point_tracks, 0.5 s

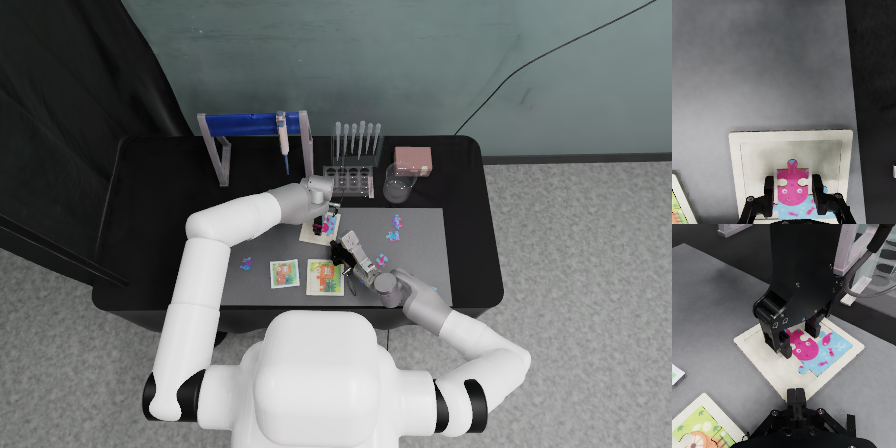R -7 63 1237, -57 -45 69, 77 -59 25, 0. L -49 3 1257, -1 38 92, 18 -91 38, 37. Camera 1186, 1 -38 -93
0: (357.8, 264.9, 1.155)
1: (331.3, 246.5, 1.234)
2: (336.4, 242.6, 1.239)
10: (319.1, 209.0, 1.146)
11: (321.9, 216.8, 1.268)
12: (318.3, 233.4, 1.247)

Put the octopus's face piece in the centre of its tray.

0: (364.6, 263.8, 1.119)
1: (338.3, 247.8, 1.207)
2: (343.0, 243.1, 1.210)
10: (314.9, 209.0, 1.126)
11: (318.6, 220.6, 1.242)
12: (319.1, 226.7, 1.236)
